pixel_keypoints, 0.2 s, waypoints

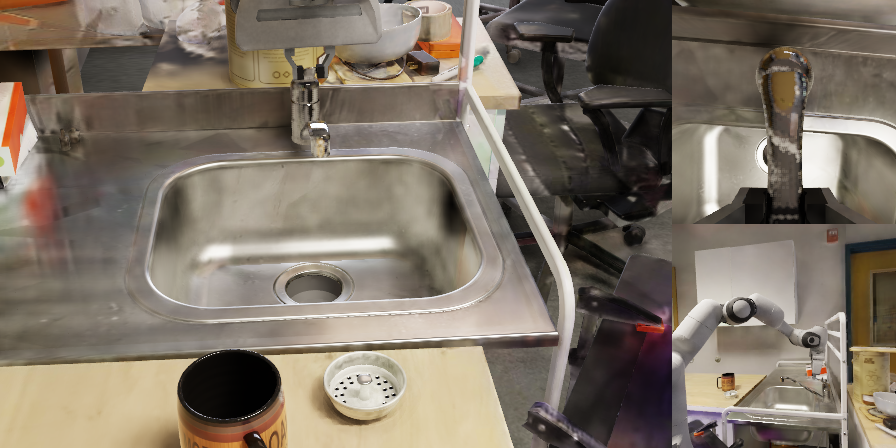R -36 -215 1172, 3 92 40, 99 -9 13, 20. Camera 751, 0 -84 -54

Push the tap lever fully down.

R472148496462277500487276500
